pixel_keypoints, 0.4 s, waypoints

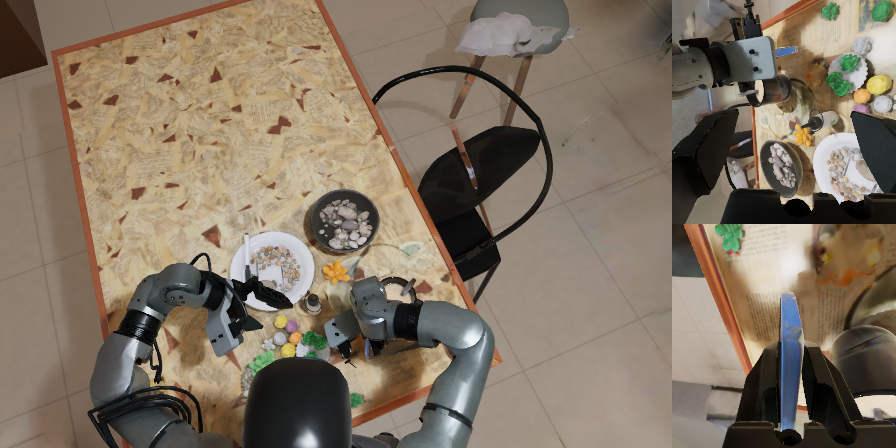R 82 223 995, 16 62 77, -23 -74 64, 12. L -110 156 898, 74 39 55, -67 49 56, 81. Camera 1080, 0 -44 -90

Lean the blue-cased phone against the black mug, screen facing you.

R535625531544677533541664524 L375603500418654502455617498
